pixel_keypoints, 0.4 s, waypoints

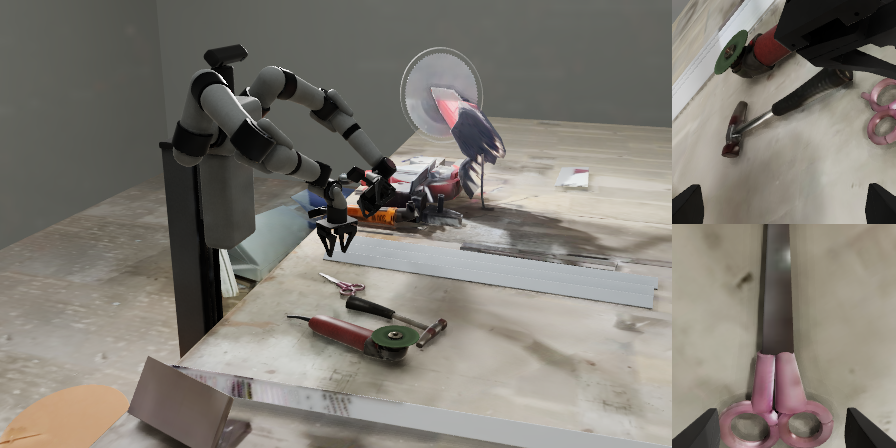R 2 75 1912, -1 94 35, 78 -21 59, 47. L 107 -44 1982, -22 55 -80, -61 57 55, 61. Camera 824, 0 -94 -34

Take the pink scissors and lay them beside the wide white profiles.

done
